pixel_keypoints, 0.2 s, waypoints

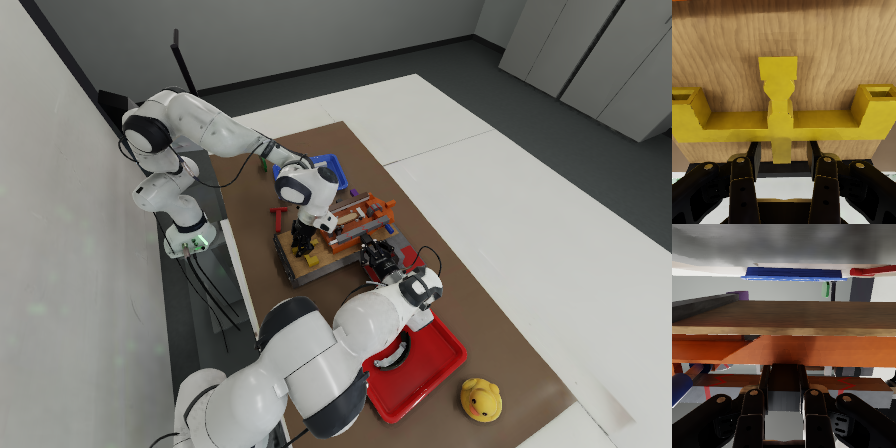R 109 57 1002, -44 -71 54, -90 36 -26, 25. L -144 95 1006, -36 70 62, 42 72 -56, 44. Camera 951, 0 -61 -79

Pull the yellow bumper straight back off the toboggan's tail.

R547563504532523501527526508 L469502492463548489456525495
